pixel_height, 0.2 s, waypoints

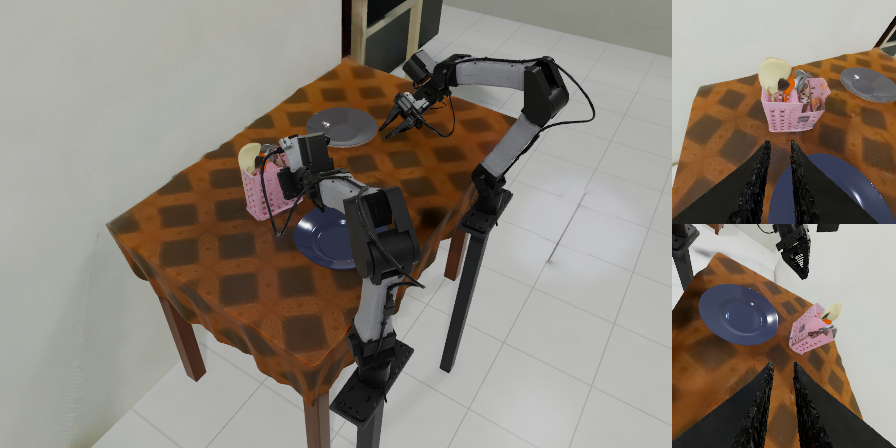R 125 763 1164, -76 46 -46, -65 -52 55, 23. L -118 774 990, -47 50 73, 84 0 54, 23. Camera 983, 0 68 73, 100 0 0

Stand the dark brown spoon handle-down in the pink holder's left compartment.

R386132220500500500501 L287178208500500500501
